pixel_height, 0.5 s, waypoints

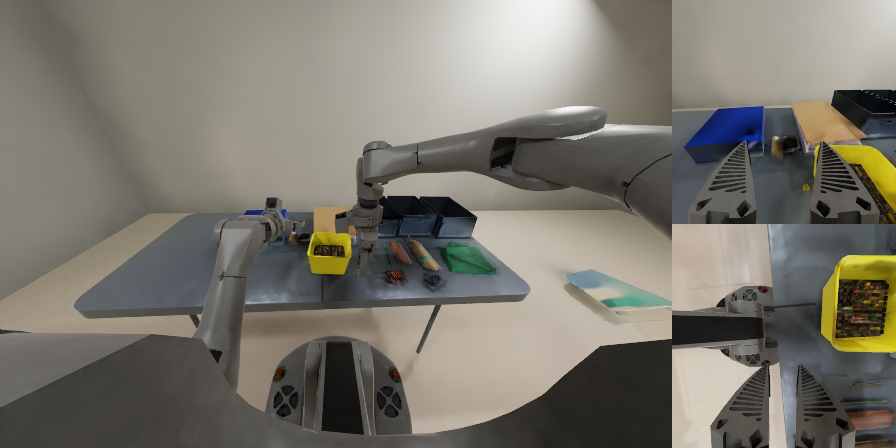R 97 467 512, 0 100 0, 2 0 100, 48. L -193 409 707, 3 44 90, 100 -1 -2, 119. Base. Camera 619, 1 50 87, 100 -2 0

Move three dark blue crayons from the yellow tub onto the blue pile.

R361267152500501501500 L288223211500500500500 B521512499
